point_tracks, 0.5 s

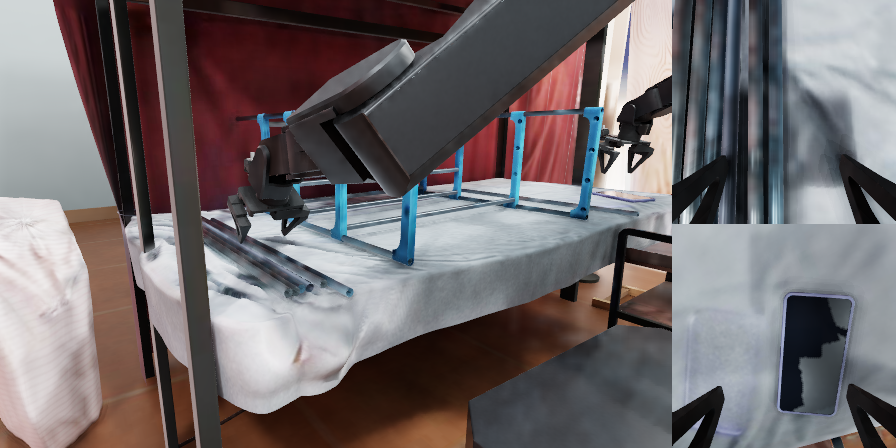R 850 -165 1213, -6 92 40, 97 -4 23, 95. L -136 17 752, -28 73 62, 83 -14 55, 85. Camera 210, -1 -97 -22
0: (631.8, 129.3, 1.165)
1: (602.2, 169.5, 1.199)
2: (633.0, 169.3, 1.226)
10: (275.4, 181.9, 0.677)
11: (288.3, 228.8, 0.781)
12: (236.2, 237.5, 0.723)

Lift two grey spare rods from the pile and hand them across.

0: (646.6, 131.3, 1.167)
1: (615.6, 171.6, 1.206)
2: (649.5, 170.7, 1.227)
10: (274.3, 181.1, 0.676)
11: (287.4, 228.5, 0.779)
12: (234.8, 237.0, 0.721)
